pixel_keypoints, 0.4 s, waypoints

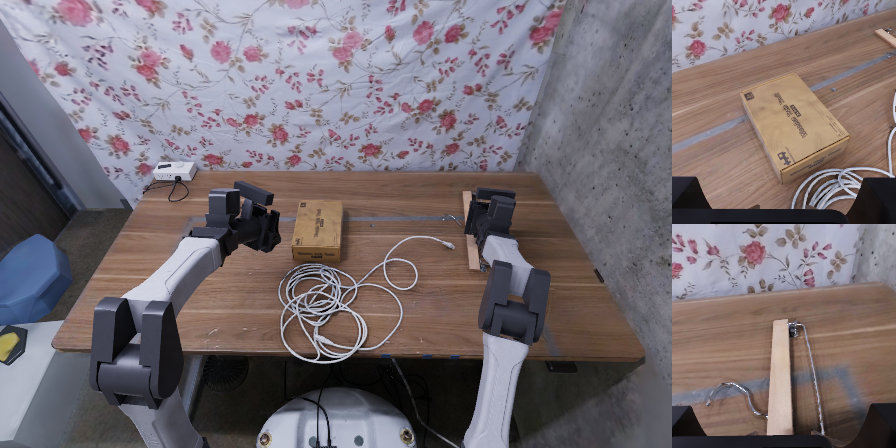R 430 6 1071, 18 -35 92, 98 12 -15, 45. L -164 36 896, 44 -15 88, 86 35 -37, 39. Camera 837, -2 -70 -71

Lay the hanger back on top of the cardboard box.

R644537532623514531647518530 L404536500446528498426514502
